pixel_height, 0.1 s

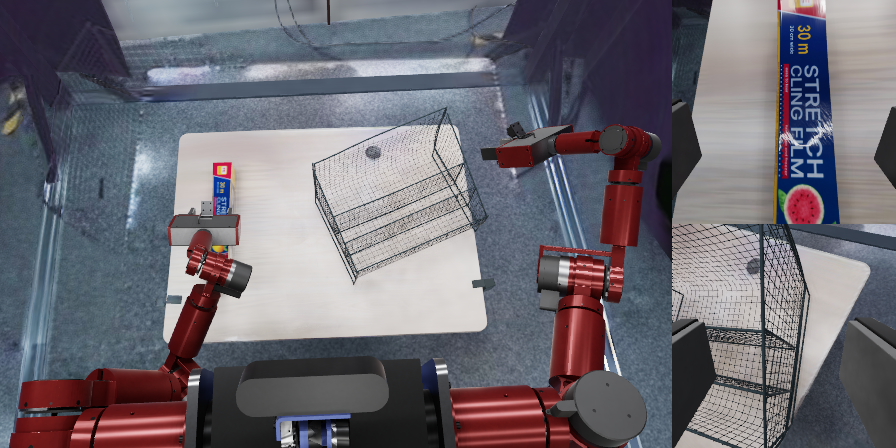R 359 1045 589, -54 76 37, 79 31 52, 55. L -311 1171 481, -11 74 66, 99 11 4, 78. Camera 1291, -1 93 36, 100 1 0

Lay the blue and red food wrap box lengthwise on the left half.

R497149245500500500499 L210213137501500500500
